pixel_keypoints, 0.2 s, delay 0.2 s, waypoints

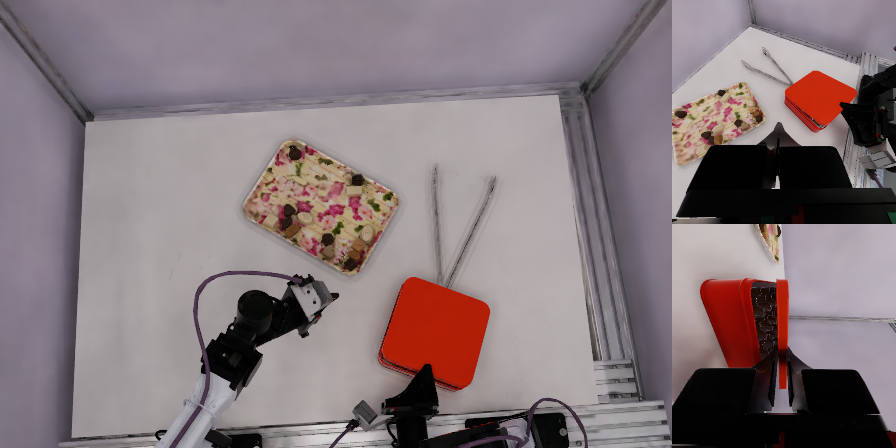R 171 288 1339, -7 -91 42, 7 -42 -90, 13. L -5 134 1256, 84 -36 40, 48 83 -27, 0. Camera 1455, 0 -29 -96

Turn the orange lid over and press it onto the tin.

R592821498583729502587721495 L440649500500616500495602500
